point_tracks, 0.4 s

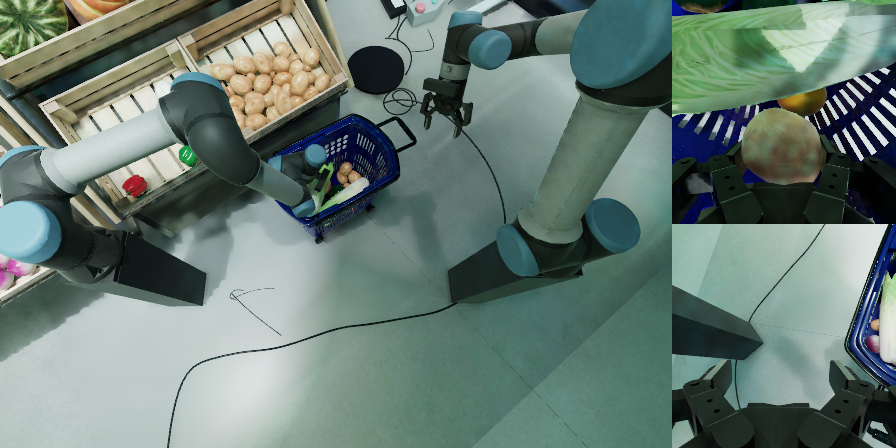R 313 -276 1006, -1 77 64, -76 -42 50, 85. L -153 -159 1401, -30 25 92, -37 86 -36, 56. Camera 1475, 0 -33 -94
0: (450.3, 90.0, 0.929)
1: (457.8, 136.4, 0.980)
2: (425.6, 126.4, 1.031)
10: (305.4, 174.4, 1.290)
11: (295.3, 193.2, 1.387)
12: (302.8, 178.2, 1.414)

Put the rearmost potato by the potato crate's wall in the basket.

0: (450.3, 90.0, 0.929)
1: (457.8, 136.4, 0.979)
2: (425.5, 126.5, 1.032)
10: (305.3, 177.0, 1.319)
11: (297.3, 191.4, 1.423)
12: (300.9, 184.2, 1.436)
